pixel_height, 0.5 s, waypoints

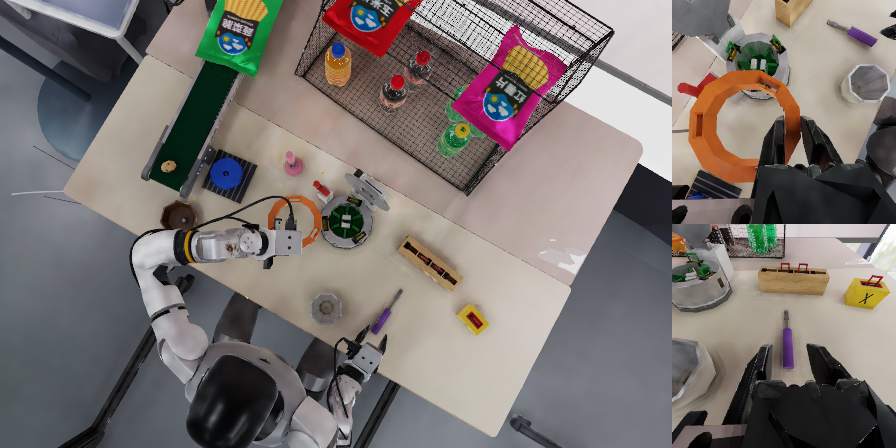R 94 1215 -138, 47 51 72, 83 0 -55, 37. L -90 1152 62, 59 81 2, -1 3 -100, 16. Camera 1268, 0 100 9, 100 0 0

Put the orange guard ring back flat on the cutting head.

R377333053500500500501 L339239111504542502484
